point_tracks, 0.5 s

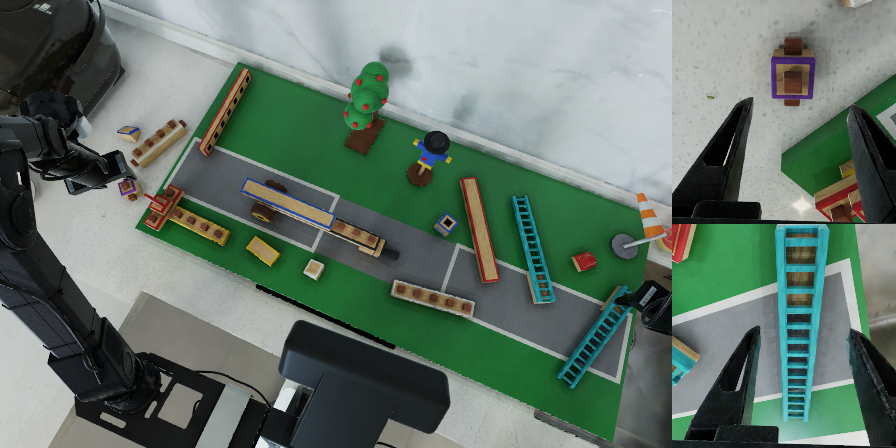R 534 160 632, 5 23 97, 74 65 -19, 53. L -447 -87 726, -8 11 99, 92 -38 12, 55. Camera 740, 0 -29 -96
0: (700.7, 314.9, 0.516)
1: (618.5, 299.7, 0.639)
2: (655.7, 328.5, 0.625)
10: (79.2, 165.2, 0.607)
11: (134.6, 174.6, 0.730)
12: (98.1, 187.9, 0.721)

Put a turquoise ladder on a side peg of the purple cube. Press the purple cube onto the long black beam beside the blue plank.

0: (685.9, 313.3, 0.537)
1: (609.2, 299.1, 0.661)
2: (645.9, 326.9, 0.646)
10: (87.5, 169.3, 0.630)
11: (140.1, 177.5, 0.754)
12: (104.5, 190.8, 0.745)
